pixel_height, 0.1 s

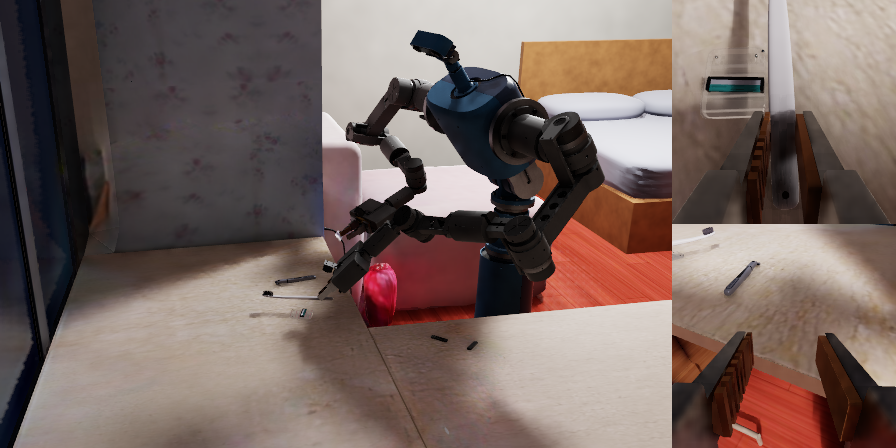R 33 765 2007, -77 34 -54, -57 1 82, 29. L -32 789 1648, -67 73 8, 12 0 99, 11. Camera 835, 0 34 94, 100 0 0

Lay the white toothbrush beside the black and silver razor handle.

R347234070500500500501 L323291055499500501489
